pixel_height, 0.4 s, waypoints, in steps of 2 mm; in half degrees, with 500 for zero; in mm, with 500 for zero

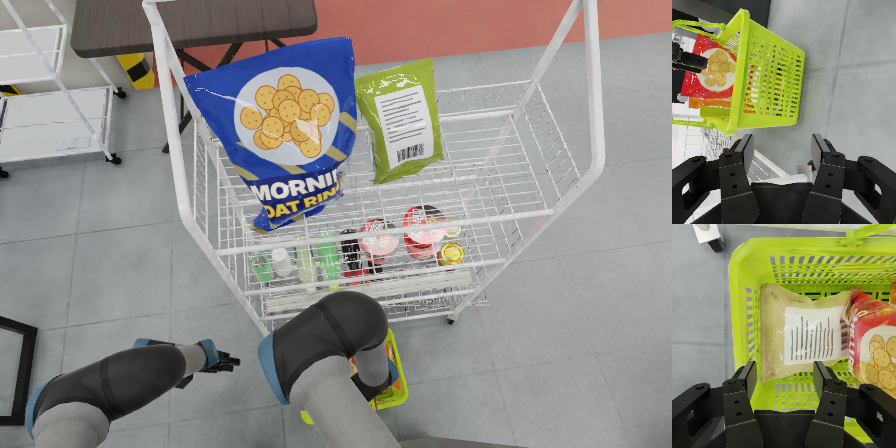R -59 1408 127, -1 100 3, 98 0 20, 50. L -329 1452 176, 84 53 -7, -53 81 -23, 50. Camera 1651, 0 91 42, 100 -1 0

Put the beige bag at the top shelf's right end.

R319377149509500502499 L232365100500500500499
